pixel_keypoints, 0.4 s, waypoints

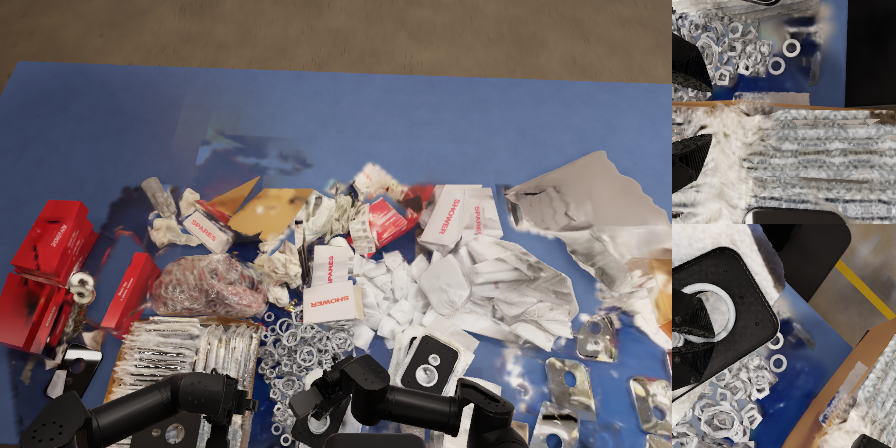R -61 507 1295, -31 63 71, -56 -72 41, 5. L -252 479 1265, 0 41 91, -100 -9 4, 41. Camera 1527, 1 -49 -87

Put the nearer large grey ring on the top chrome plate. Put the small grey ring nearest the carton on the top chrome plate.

R491756506479785507476777504 L396765500393768500419772500
